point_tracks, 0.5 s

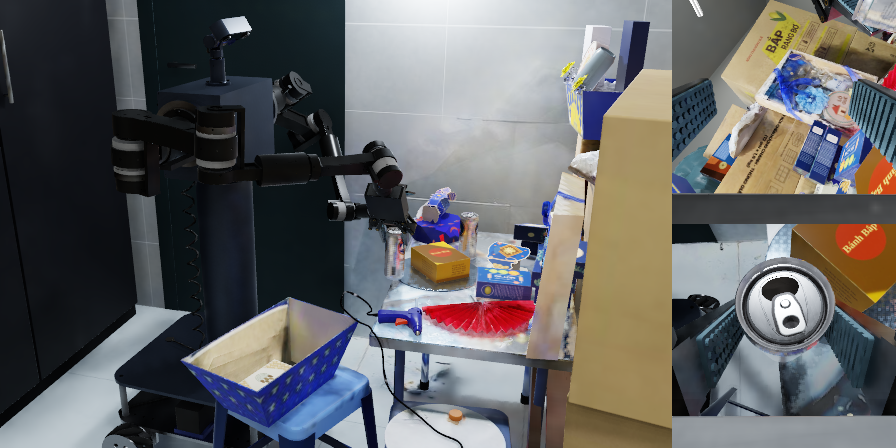R 158 39 1884, 20 58 79, 94 11 -32, 53. L 206 -41 1988, 40 0 -91, -15 99 -7, 84. Camera 822, 0 -94 -34
0: (389.0, 211.6, 1.789)
1: (382.1, 236.9, 1.896)
2: (408.6, 240.1, 1.872)
10: (389.3, 210.1, 2.098)
11: (406.9, 227.4, 1.984)
12: (412.2, 191.1, 1.991)

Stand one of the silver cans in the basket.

0: (389.4, 200.7, 1.779)
1: (382.7, 226.7, 1.885)
2: (408.6, 229.8, 1.863)
10: (389.7, 210.6, 2.099)
11: (407.3, 228.0, 1.986)
12: (412.5, 191.4, 1.993)
